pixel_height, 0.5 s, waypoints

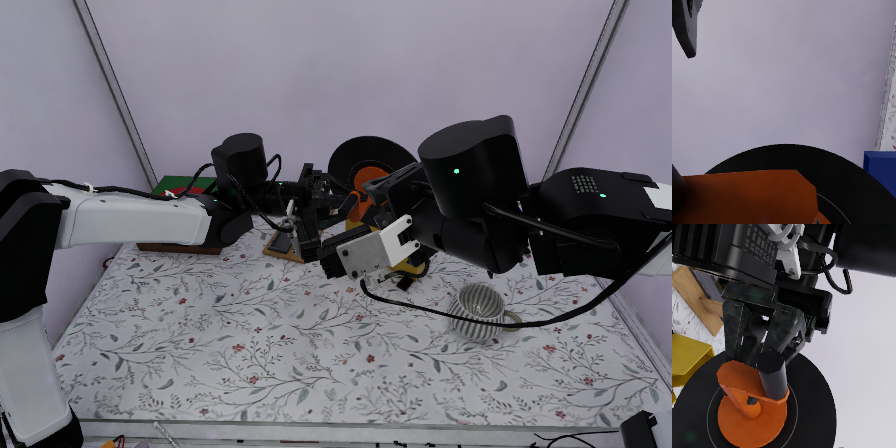R 46 293 383, -49 37 79, -34 -92 22, 45. L 29 356 462, 99 0 -12, 0 100 -1, 20. Camera 654, -1 65 76, 100 2 0

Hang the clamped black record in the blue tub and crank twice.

R372213349500495496499 L360204296500500500480
